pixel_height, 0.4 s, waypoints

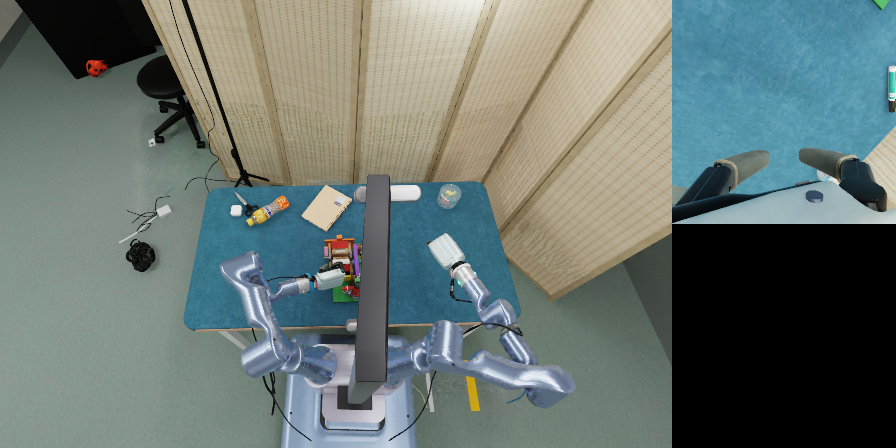R 343 1133 523, 3 95 32, -55 -25 79, 24, tips -6 73 133, -4 121 140, -12 86 85, -30 86 81, -49 91 78. L -29 1269 533, 3 52 85, 99 12 -11, 32, tips -8 67 135, -6 123 142, 5 86 85, 23 87 81, 41 93 78. Camera 1403, -1 87 49, 100 1 0

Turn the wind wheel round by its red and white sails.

R436253270499500502504t500501500i500499499r500500500l500500500 L333256155501500500498t500500500i500500500m500500500
